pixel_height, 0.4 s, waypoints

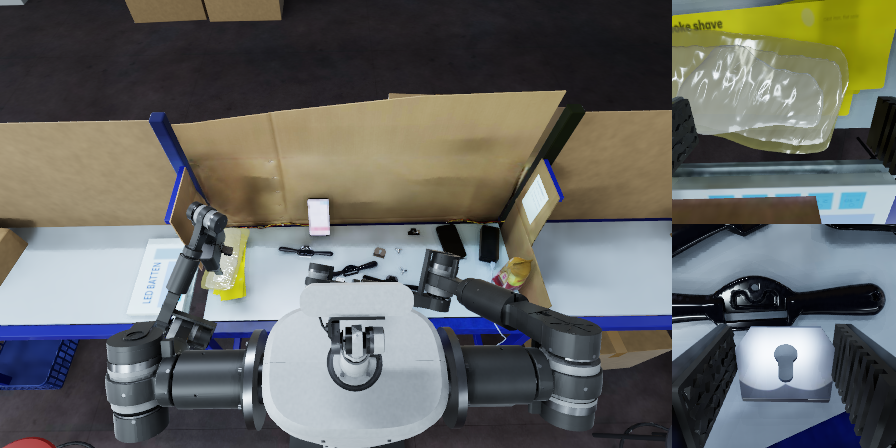R 5 1218 537, 28 87 41, 94 -16 -31, 43. L -412 1166 641, -1 100 -2, 0 -2 -100, 80. Camera 1281, -1 83 56, 100 2 0

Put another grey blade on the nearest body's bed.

R346287059521499495495 L221261114
